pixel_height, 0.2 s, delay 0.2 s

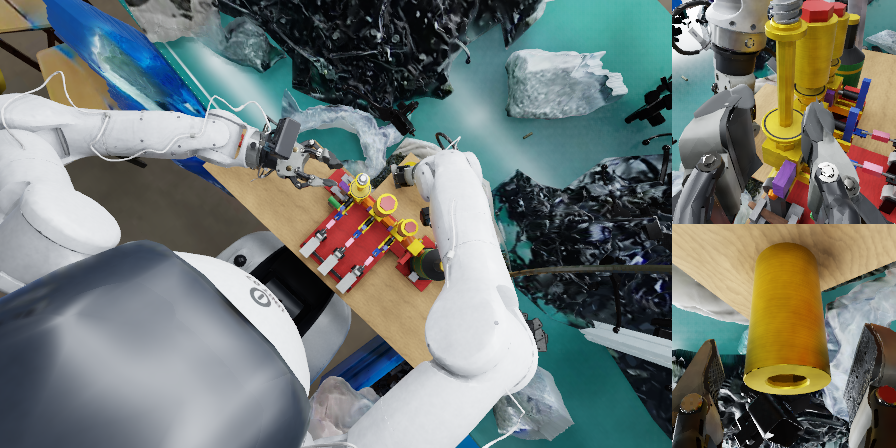R 186 877 203, -7 97 25, -96 0 -26, 77. L -1 698 158, 95 -4 -30, -30 2 -95, 27. Camera 985, 0 100 8, 100 0 0

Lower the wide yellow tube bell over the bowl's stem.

R409172099500500500499 L335174287500500500501
